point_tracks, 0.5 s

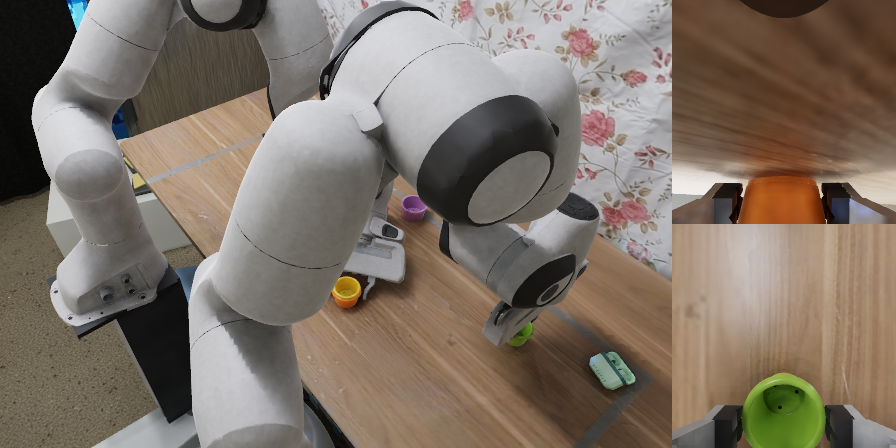R 323 174 927, -1 71 70, 78 -43 45, 47. L 23 130 1035, -22 96 -15, 96 19 -19, 46. Camera 837, 0 -71 -70
0: (540.4, 280.0, 0.843)
1: (508.9, 334.1, 0.912)
2: (533.0, 314.0, 0.942)
10: (361.3, 231.3, 1.054)
11: (364.4, 294.4, 1.029)
12: (331.8, 287.1, 1.041)

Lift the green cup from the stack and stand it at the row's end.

0: (542.8, 283.7, 0.854)
1: (512.8, 336.4, 0.924)
2: (535.1, 317.1, 0.953)
10: (361.2, 231.3, 1.054)
11: (363.2, 294.2, 1.029)
12: (332.8, 287.4, 1.041)
